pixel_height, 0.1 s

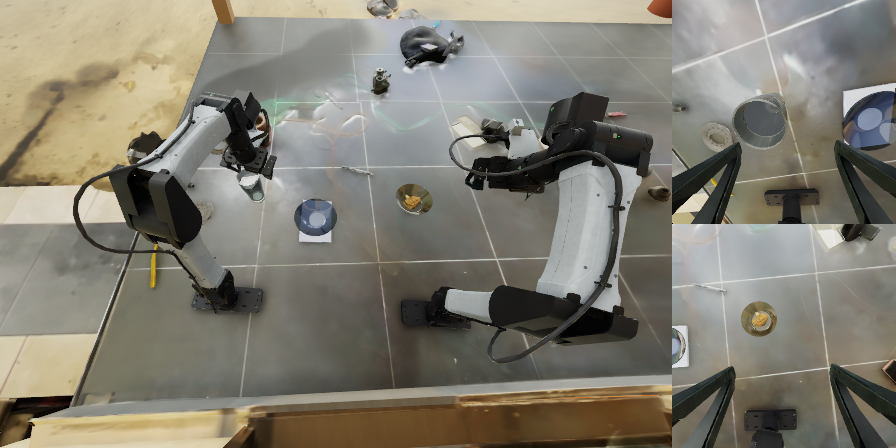R 382 445 344, 3 89 45, 100 0 -5, 98. L -234 579 465, -4 99 13, 98 6 -21, 98. Camera 750, 3 89 45, 100 -3 0

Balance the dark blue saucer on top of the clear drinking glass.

R490181305 L271188166515521519460
